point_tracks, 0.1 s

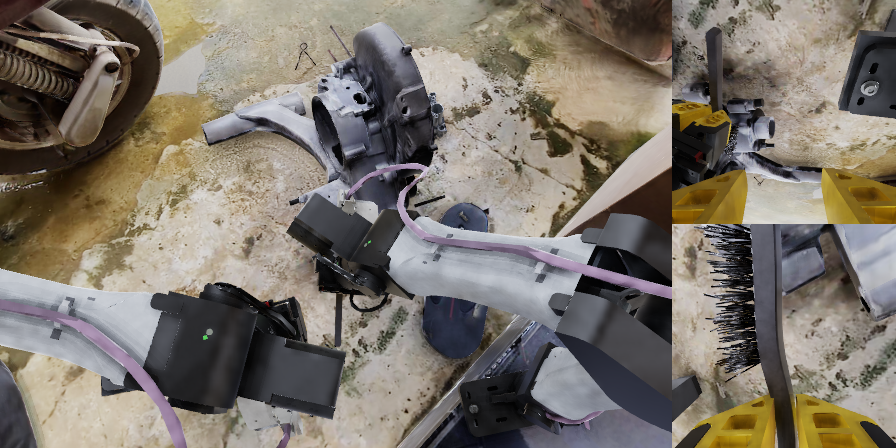R 7 73 730, -19 18 97, 98 11 17, 10. L -81 122 590, 7 3 100, -96 27 6, 39. Camera 899, -1 -34 -94
0: (360.1, 265.3, 0.614)
1: (331.1, 272.3, 0.727)
2: (350.8, 274.1, 0.732)
10: (242.5, 347.6, 0.471)
11: (245.6, 331.7, 0.592)
12: (292.0, 319.4, 0.589)

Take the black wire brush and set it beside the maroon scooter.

0: (359.6, 265.5, 0.614)
1: (333.4, 273.3, 0.728)
2: (346.5, 274.5, 0.731)
10: (266.0, 361.3, 0.490)
11: (262.3, 337.8, 0.612)
12: (308.1, 331.0, 0.608)
